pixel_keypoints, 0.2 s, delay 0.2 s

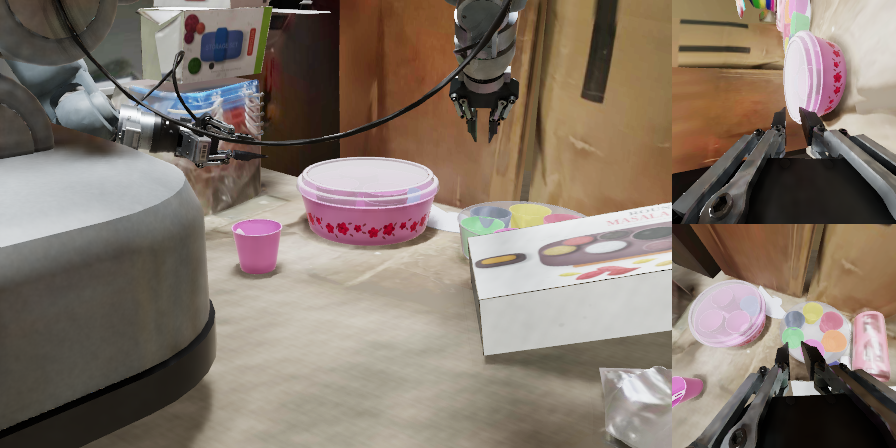R 218 -130 1082, 16 52 84, 97 9 -23, 19. L -127 -128 1267, 95 13 30, -22 93 28, 18. Camera 451, 0 -94 -33

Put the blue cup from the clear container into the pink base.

R647288500630369500660371500 L358352488425386487429358488
